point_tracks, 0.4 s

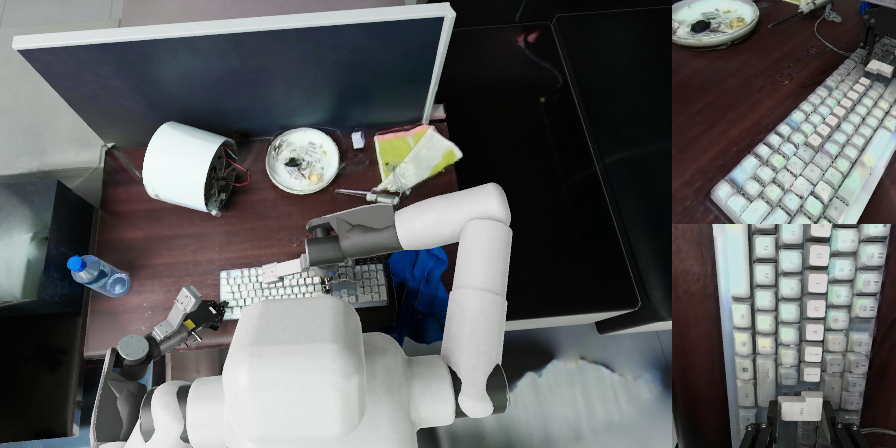R -25 144 1162, 1 35 94, -9 -93 35, 35. L -284 205 1162, 54 -28 79, 71 65 -25, 0. Camera 1188, -2 -35 -94
0: (324.4, 268.3, 1.049)
1: (327.0, 291.2, 1.152)
2: (325.2, 270.1, 1.171)
10: (186.5, 326.2, 1.067)
11: (226.8, 307.3, 1.159)
12: (221.7, 301.8, 1.165)

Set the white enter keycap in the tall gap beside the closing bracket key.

0: (325.1, 268.8, 1.055)
1: (327.8, 290.5, 1.159)
2: (326.0, 271.5, 1.176)
10: (186.5, 326.3, 1.067)
11: (226.8, 307.3, 1.159)
12: (221.7, 301.8, 1.164)
